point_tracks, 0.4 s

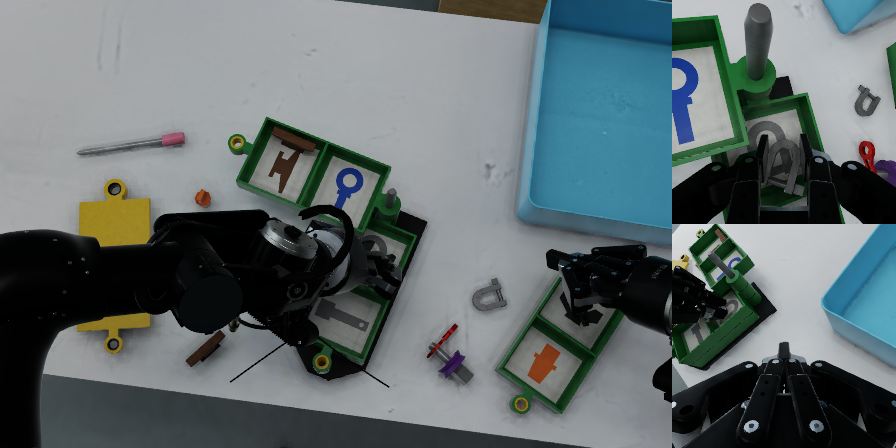R 260 43 890, -57 -22 79, 80 -38 46, 0. L 53 40 966, 43 -1 90, 76 54 -36, 31. Camera 1019, 0 -25 -97
0: (647.8, 290.7, 0.795)
1: (551.1, 264.3, 0.885)
2: (562.3, 257.4, 0.894)
10: (336.5, 260.6, 0.858)
11: (392.8, 266.4, 0.957)
12: (361.5, 244.2, 0.975)

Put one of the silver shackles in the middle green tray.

0: (647.6, 290.7, 0.794)
1: (551.0, 264.3, 0.885)
2: (562.2, 257.4, 0.894)
10: (337.1, 261.0, 0.866)
11: (396.3, 269.4, 0.963)
12: (357.6, 242.1, 0.986)
